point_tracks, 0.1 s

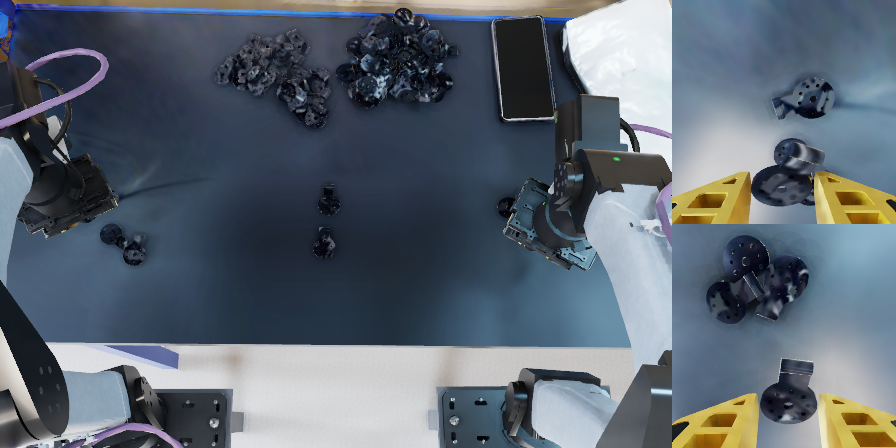R 243 17 820, 0 21 98, 87 48 -11, 27. L -309 -16 832, -2 22 97, 89 -45 12, 28. Camera 854, 0 -28 -96
0: (569.4, 215.7, 0.703)
1: (519.2, 228.5, 0.823)
2: (554.0, 247.3, 0.818)
10: (45.4, 183.0, 0.715)
11: (102.5, 202.0, 0.835)
12: (66.3, 219.3, 0.829)

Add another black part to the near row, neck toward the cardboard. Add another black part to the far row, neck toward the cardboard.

0: (532.4, 200.8, 0.709)
1: (490.4, 219.1, 0.828)
2: (517.0, 231.6, 0.825)
10: (57.9, 175.9, 0.719)
11: (108.4, 198.0, 0.838)
12: (81.8, 210.6, 0.833)
